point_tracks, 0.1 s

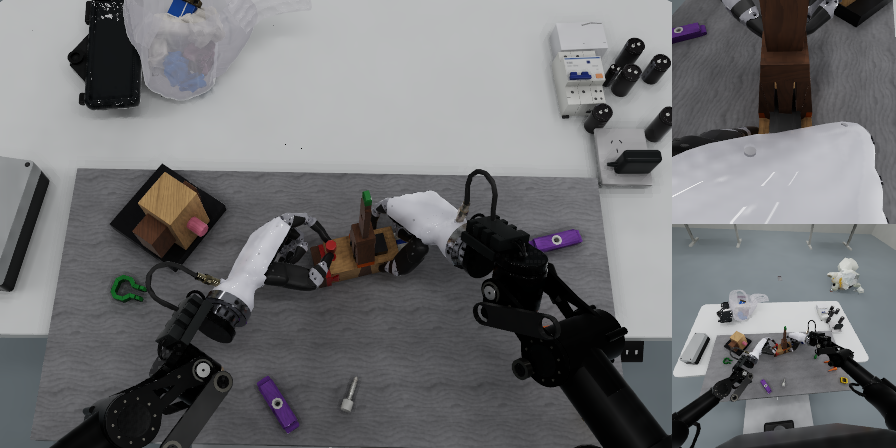R 59 35 962, -74 41 54, -23 -90 36, 50, tips -57 106 187, -62 177 204, -63 120 151, -83 124 141, -103 129 132. L -8 31 909, 97 -9 23, -16 -92 35, 12, tips 37 119 187, 39 170 197, 43 127 147, 64 131 139, 85 135 132. Camera 977, 0 -36 -93
0: (448.4, 213.5, 0.898)
1: (384.3, 271.5, 0.950)
2: (371.8, 226.4, 0.975)
3: (-0.057, 0.106, 0.187)
4: (-0.062, 0.177, 0.204)
5: (-0.063, 0.120, 0.151)
6: (-0.083, 0.124, 0.141)
7: (-0.103, 0.129, 0.132)
10: (239.8, 256.2, 0.882)
11: (327.9, 236.3, 0.915)
12: (331.7, 258.9, 0.904)
13: (0.037, 0.119, 0.187)
14: (0.039, 0.170, 0.197)
15: (0.043, 0.127, 0.147)
16: (0.064, 0.131, 0.139)
17: (0.085, 0.135, 0.132)

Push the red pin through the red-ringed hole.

0: (448.2, 213.6, 0.898)
1: (379.6, 255.2, 0.958)
2: (376.1, 242.2, 0.966)
10: (241.1, 258.0, 0.887)
11: (329.4, 242.8, 0.918)
12: (331.8, 256.7, 0.911)
